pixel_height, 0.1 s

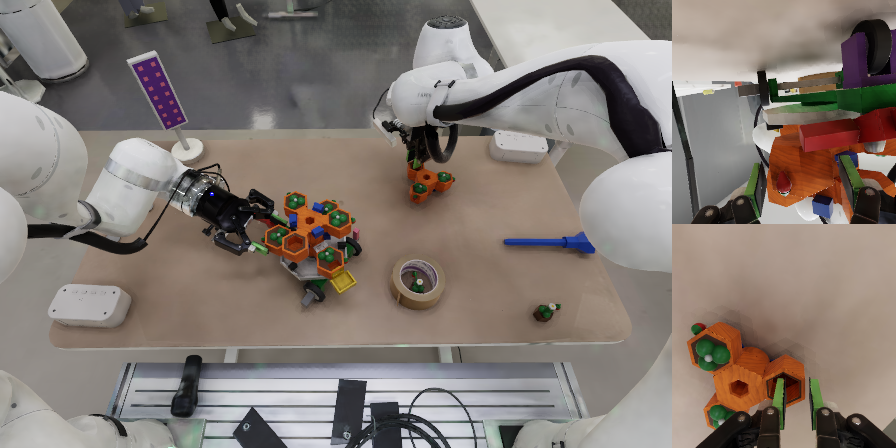R 187 661 642, -1 100 0, -48 0 88, 25. L -136 614 383, 87 26 -42, 43 0 90, 69. Camera 721, -2 83 56, 100 2 0

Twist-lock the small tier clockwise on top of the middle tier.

R414161056500500502501 L275238107
